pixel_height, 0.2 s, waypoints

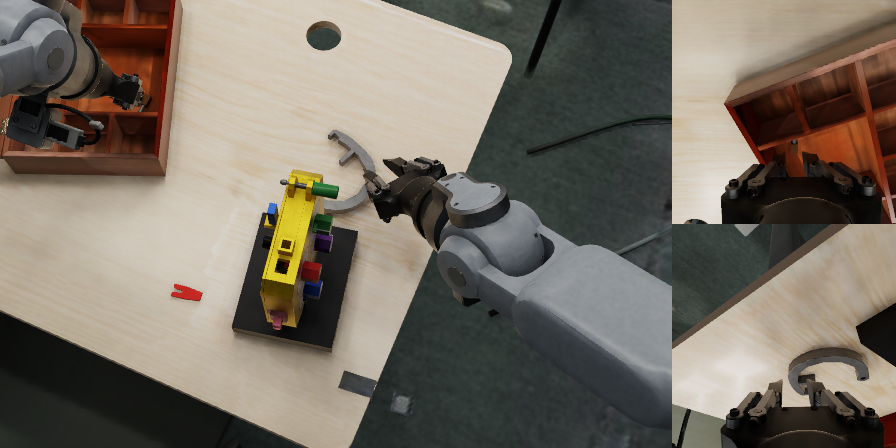R 51 981 486, -34 70 63, -88 0 -48, 28. L -256 963 578, 14 92 36, -93 0 36, 19. Camera 1015, 0 92 39, 100 0 0

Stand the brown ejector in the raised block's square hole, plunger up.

R377169034500500500501 L133099046500500500499
